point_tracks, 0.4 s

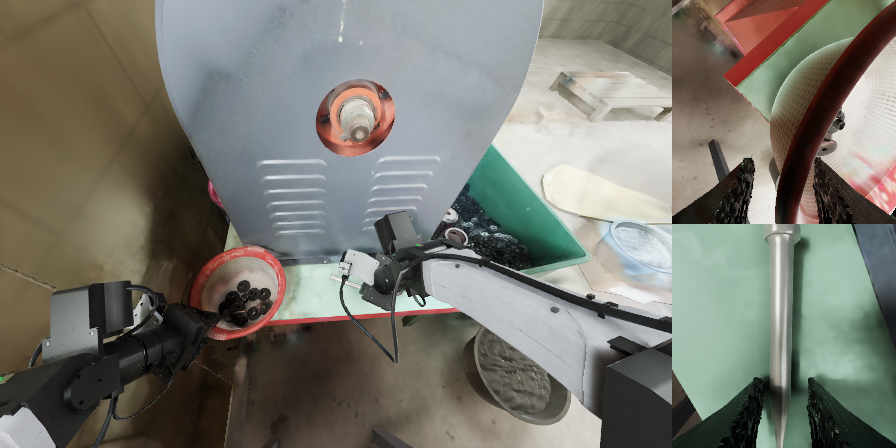R 73 150 554, -29 40 87, 36 -80 49, 29. L -238 195 446, 22 13 97, 47 -88 1, 39. Camera 551, 5 -58 -82
0: (392.6, 277.5, 0.449)
1: (364.0, 297.8, 0.542)
2: (370.1, 278.3, 0.566)
10: (147.1, 351.5, 0.330)
11: (217.7, 312.7, 0.446)
12: (202.9, 340.5, 0.445)

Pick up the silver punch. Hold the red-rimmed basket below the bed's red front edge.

0: (395.9, 276.0, 0.434)
1: (366.3, 297.8, 0.526)
2: (372.6, 277.6, 0.551)
10: (133.5, 357.9, 0.313)
11: (210.8, 316.8, 0.429)
12: (195.0, 346.4, 0.428)
